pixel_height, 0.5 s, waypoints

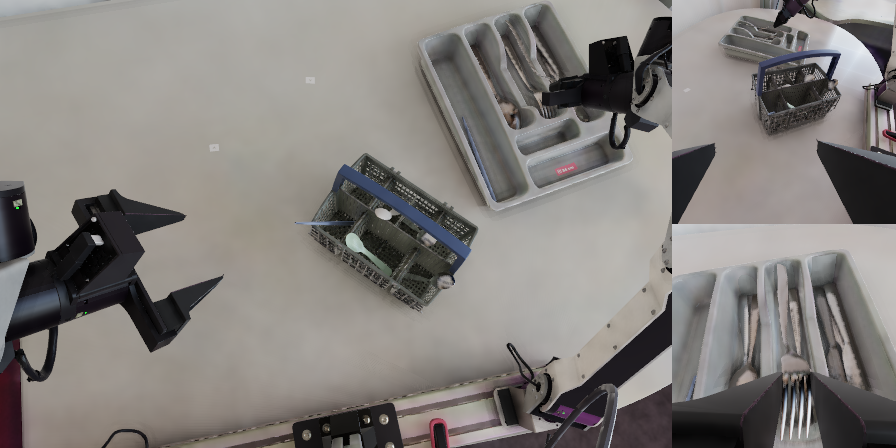R 396 674 429, -19 79 58, 97 6 24, 22. L -157 468 94, 59 70 40, 57 -1 -82, 87. Camera 761, 0 97 26, 100 0 0

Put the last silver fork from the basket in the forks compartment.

R551095061499502503478 L194250293501500500500
